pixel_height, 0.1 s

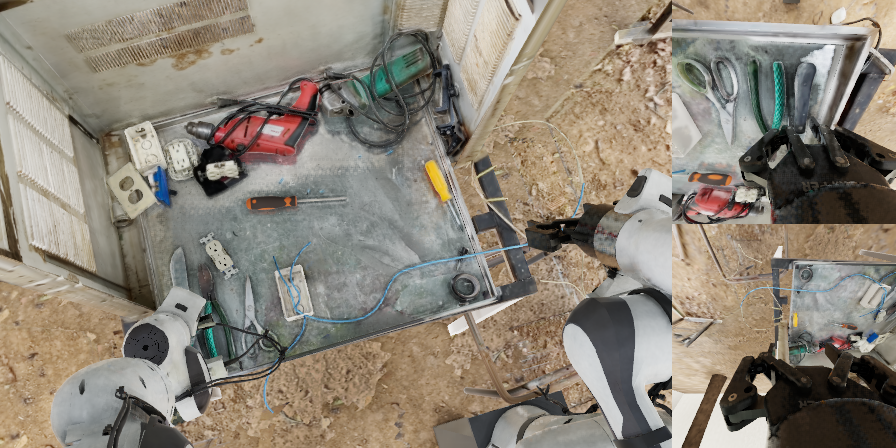R 340 861 268, -13 89 43, -95 0 -30, 88. L -307 1234 146, -7 98 20, -94 0 -34, 34. Camera 1255, 0 96 29, 100 0 0

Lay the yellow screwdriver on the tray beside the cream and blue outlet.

L183327053500500500501
